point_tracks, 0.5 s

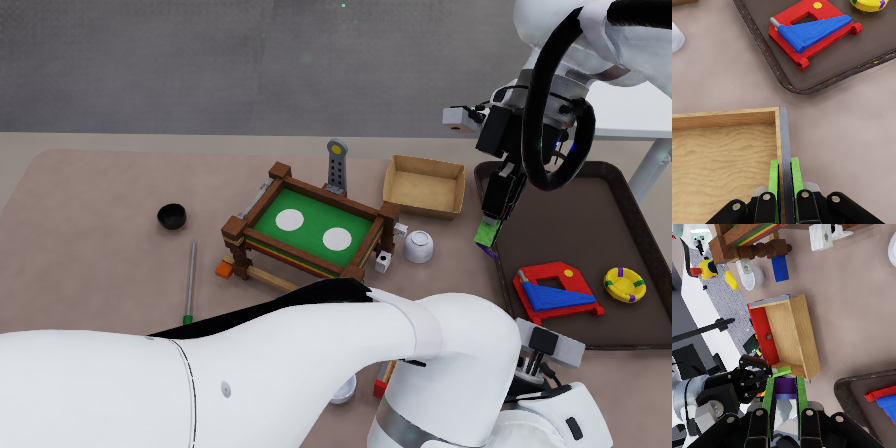R 210 15 711, -33 93 18, 47 -1 88, 22. L 226 225 698, 25 4 97, 92 30 -25, 13. Camera 743, 0 -63 -78
0: (521.9, 152.6, 0.689)
1: (484.2, 235.3, 0.693)
2: (490.5, 234.5, 0.730)
10: (509.1, 418.5, 0.582)
11: (514.2, 393.8, 0.694)
12: (490.0, 384.7, 0.702)

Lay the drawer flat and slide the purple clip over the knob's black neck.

0: (521.9, 152.6, 0.689)
1: (485.8, 235.1, 0.702)
2: (488.8, 234.8, 0.720)
10: (507.7, 420.0, 0.586)
11: (508.4, 393.4, 0.700)
12: (493.6, 387.8, 0.705)
